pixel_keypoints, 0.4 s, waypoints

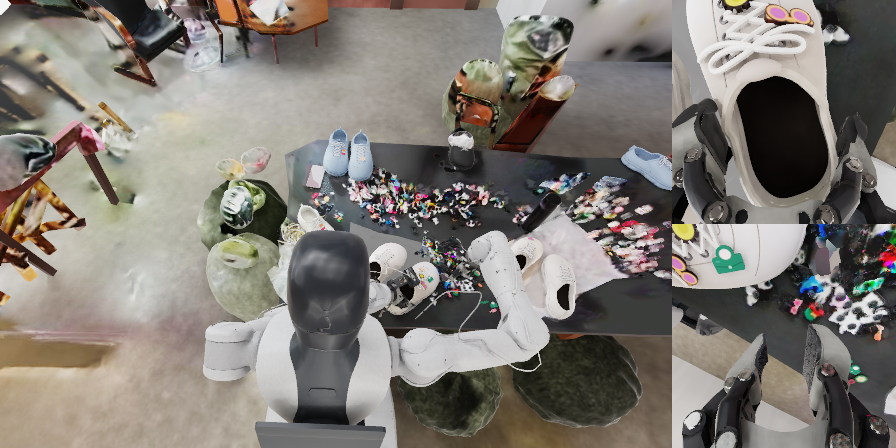R 463 205 1315, -19 54 82, 83 -35 43, 33. L 279 276 1349, 65 11 75, 40 79 -47, 97. Camera 1364, 0 -51 -86

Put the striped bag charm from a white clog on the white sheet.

R608531532592563520598555521 L553605500574616508564591494
